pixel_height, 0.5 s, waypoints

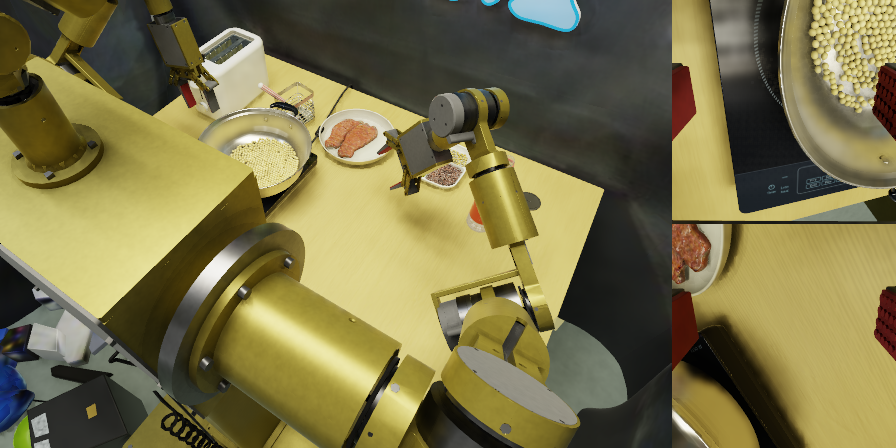R 118 733 680, -34 84 42, 33 52 -79, 77. L -318 685 838, 19 96 -21, 80 -28 -53, 78. Camera 863, 0 81 58, 100 0 0

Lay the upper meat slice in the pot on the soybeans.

R388171129500499500501 L281097162533503493501
